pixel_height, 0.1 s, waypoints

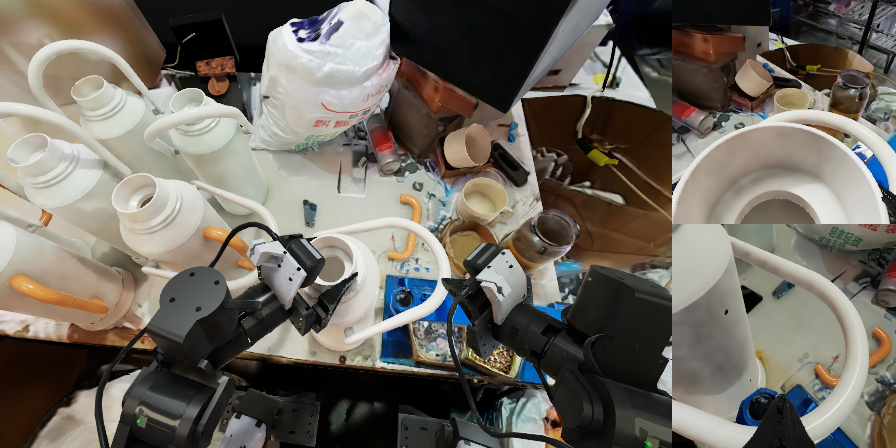R 137 452 117, -54 56 63, 77 1 64, 0. L -29 409 142, 73 28 62, 65 -3 -76, 71. Camera 781, -5 90 44, 100 6 0

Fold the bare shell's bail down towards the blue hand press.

R449286329500500500500 L334261378503501499459
